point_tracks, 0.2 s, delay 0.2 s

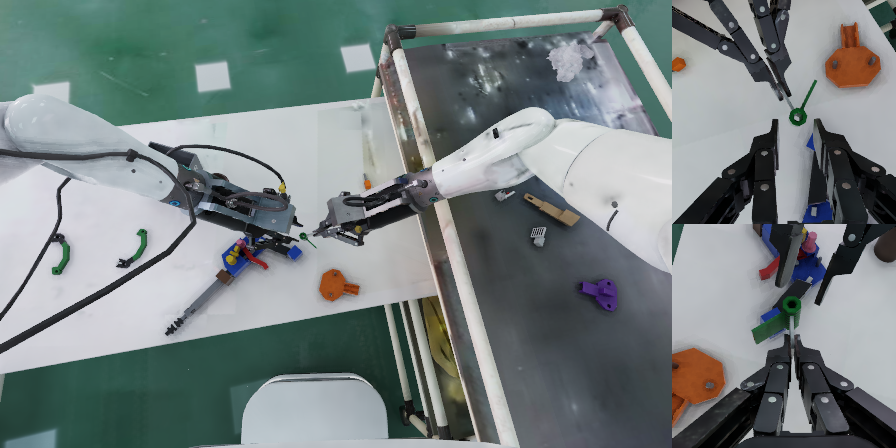R -38 19 717, -72 30 62, -25 -95 17, 3. L -87 17 691, 51 26 82, -24 96 -16, 28. Camera 809, 5 -32 -95
0: (360.6, 215.1, 0.642)
1: (319.9, 237.6, 0.715)
2: (317.4, 227.6, 0.719)
10: (254.0, 216.1, 0.593)
11: (291.8, 243.1, 0.688)
12: (297.7, 221.3, 0.695)

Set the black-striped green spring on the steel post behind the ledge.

0: (360.7, 215.0, 0.642)
1: (319.7, 236.9, 0.715)
2: (317.5, 228.2, 0.718)
10: (258.6, 218.8, 0.606)
11: (295.0, 245.0, 0.700)
12: (300.6, 223.7, 0.708)
